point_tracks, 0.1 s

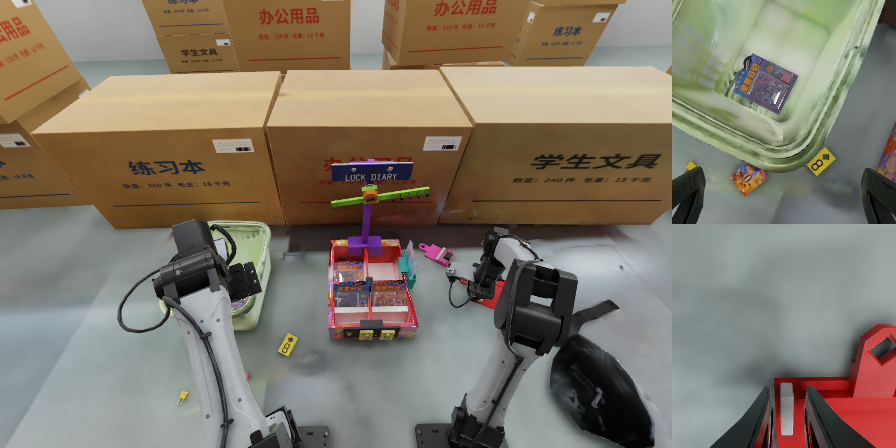R 424 218 873, 1 67 74, 41 -68 61, 22. L -237 148 620, -16 31 94, 92 -30 26, 95. Camera 822, -2 -68 -73
0: (487.9, 273.2, 0.784)
1: (472.2, 300.1, 0.860)
2: (473.8, 288.8, 0.886)
10: (215.2, 285.5, 0.507)
11: (254.4, 281.8, 0.635)
12: (201.1, 301.0, 0.605)

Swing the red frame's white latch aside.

0: (488.0, 273.2, 0.784)
1: (472.7, 297.4, 0.866)
2: (473.6, 291.5, 0.880)
10: (215.2, 285.5, 0.508)
11: (254.6, 281.7, 0.635)
12: (201.0, 300.9, 0.605)
